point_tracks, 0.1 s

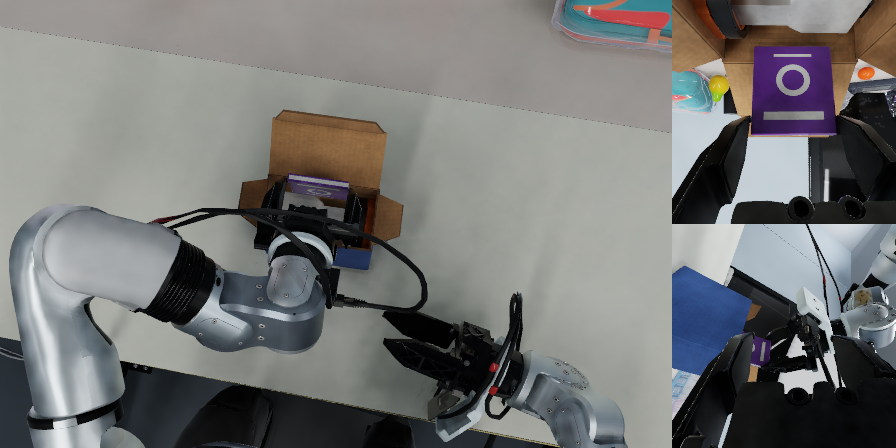R 60 109 764, -93 -36 -1, -10 30 -95, 58. L -19 -33 761, 12 -62 78, -99 -14 4, 62. Camera 899, 0 -25 -97
0: (505.7, 374.5, 0.766)
1: (396.3, 315.9, 0.801)
2: (394.1, 349.5, 0.727)
10: (297.5, 271.3, 0.668)
11: (276.7, 185.9, 0.762)
12: (357.0, 197.2, 0.759)

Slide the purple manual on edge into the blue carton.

0: (505.5, 374.6, 0.766)
1: (396.2, 315.9, 0.801)
2: (394.1, 349.4, 0.728)
10: (298.0, 263.3, 0.671)
11: (282.5, 181.5, 0.766)
12: (351.2, 191.1, 0.764)
